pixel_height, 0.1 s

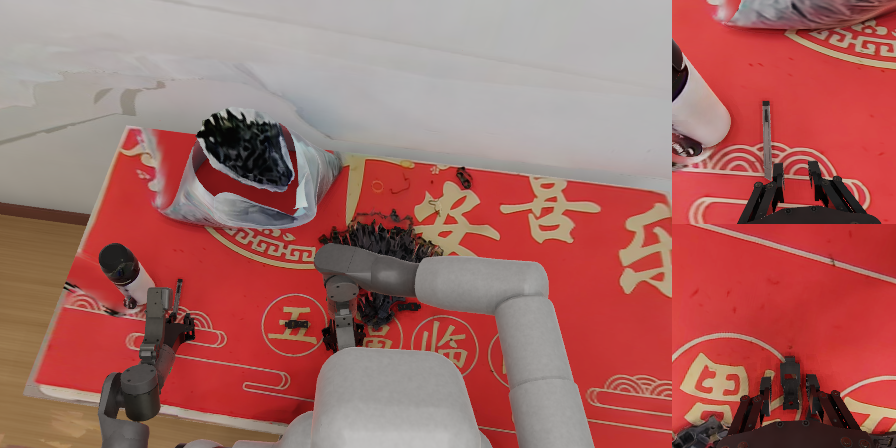R 21 1217 336, 4 97 -26, -99 0 -15, 33. L -324 1162 385, 1 67 74, 100 1 -2, 24. Camera 1239, 0 89 46, 100 0 0

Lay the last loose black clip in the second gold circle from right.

R344349016499500500467 L180318077500500500501
